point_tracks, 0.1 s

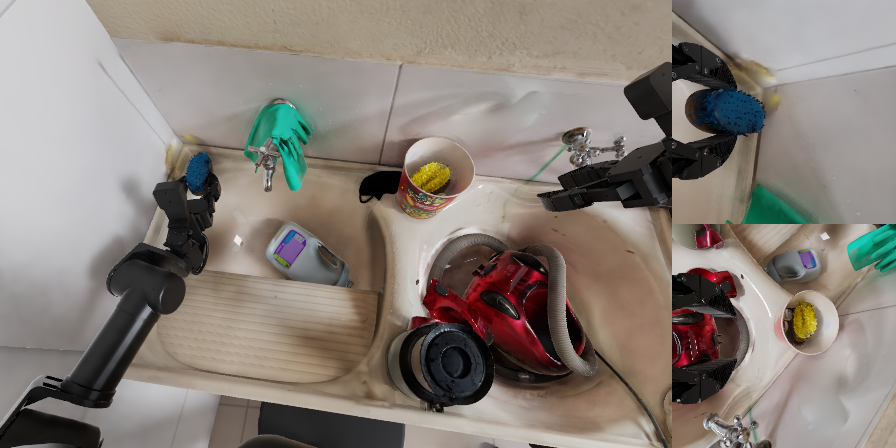R 384 -58 545, -25 7 97, 80 -55 24, 53. L -355 -114 809, -17 -72 68, 98 -14 11, 56. Camera 757, 0 -41 -91
0: (637.0, 176.2, 0.429)
1: (542.5, 202.1, 0.536)
2: (568.6, 180.1, 0.554)
10: (192.5, 212.0, 0.728)
11: (214.0, 178.2, 0.813)
12: (183.6, 181.8, 0.805)

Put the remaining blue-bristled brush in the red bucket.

0: (637.2, 176.3, 0.429)
1: (542.4, 202.2, 0.536)
2: (568.9, 179.9, 0.554)
10: (213.7, 228.6, 0.742)
11: (232.1, 196.2, 0.829)
12: (212.5, 195.3, 0.822)
